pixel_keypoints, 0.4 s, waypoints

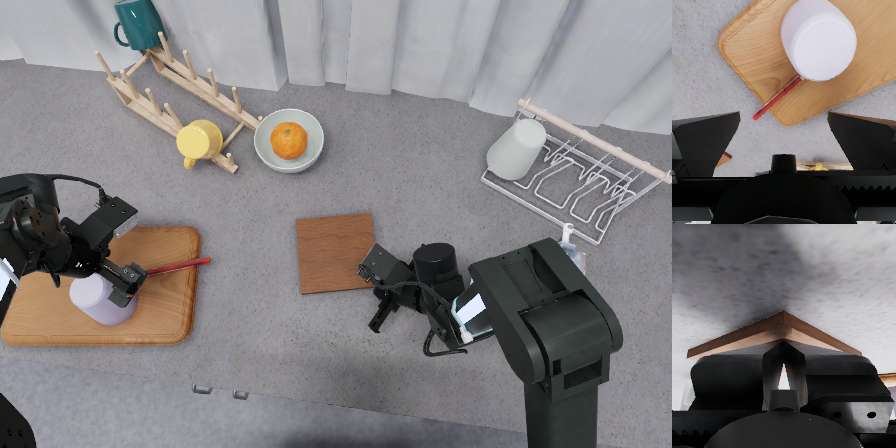R 66 99 887, -58 -13 80, -58 76 -29, 0. L -344 69 762, 13 22 97, -84 -49 22, 89. Camera 886, -1 -36 -93

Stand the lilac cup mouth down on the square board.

R582610503541580506535593506 L197558495219556492267624489
